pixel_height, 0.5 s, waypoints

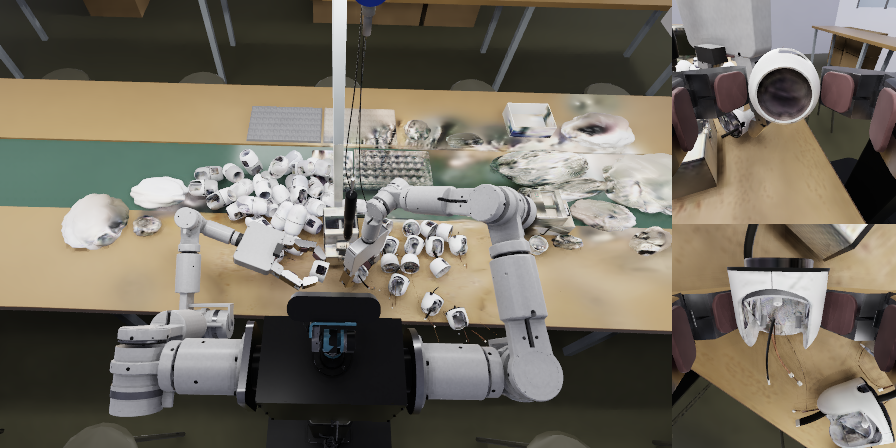R 114 1389 629, -4 100 0, 77 3 64, 44. L -23 1234 573, 94 20 -28, -28 0 -96, 46. Camera 1415, 2 85 52, 100 -2 0

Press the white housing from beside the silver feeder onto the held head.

R358269101504489504487 L321271181500500500485
